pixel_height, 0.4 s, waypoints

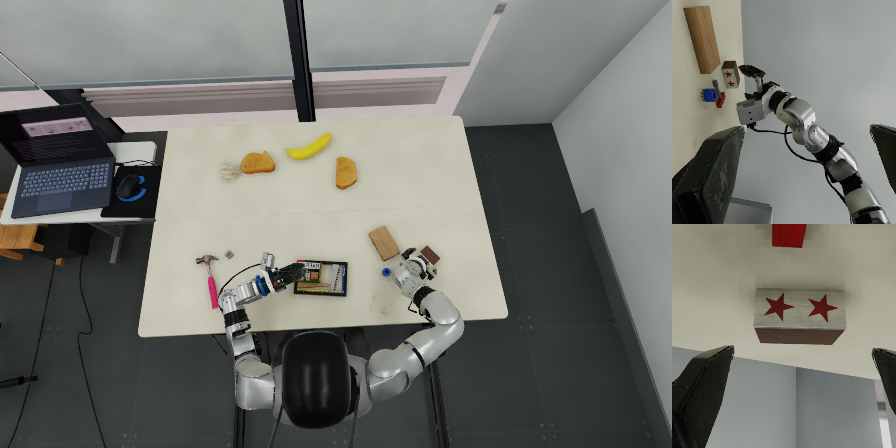R 283 1047 263, 49 77 41, -65 1 76, 81. L -96 935 210, 91 -1 41, -1 -100 0, 73. Camera 1104, 0 94 35, 100 0 0

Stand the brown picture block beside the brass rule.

R427258024500500500501 L303269168500500500501
